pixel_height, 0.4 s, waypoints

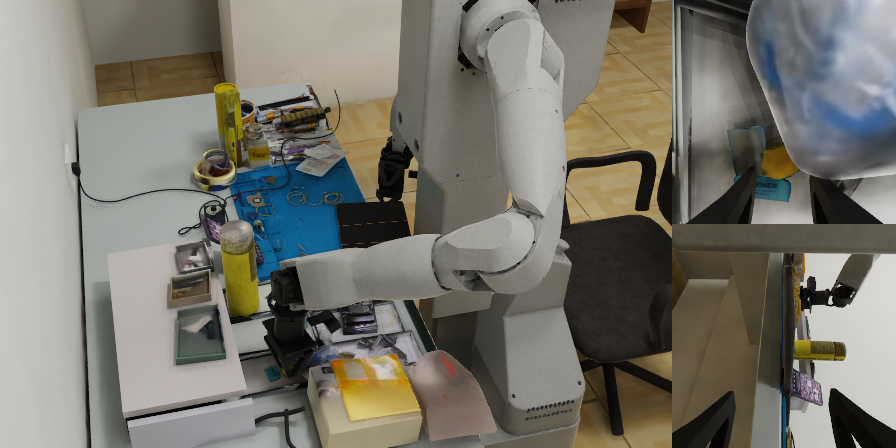R 128 1301 1818, -20 0 -98, 0 -100 0, 59. L -97 1280 1204, -8 100 -4, 49 1 -87, 33. Camera 1299, 0 61 79, 100 0 0

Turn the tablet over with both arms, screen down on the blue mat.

R384202002500500500481 L296337088505502500499
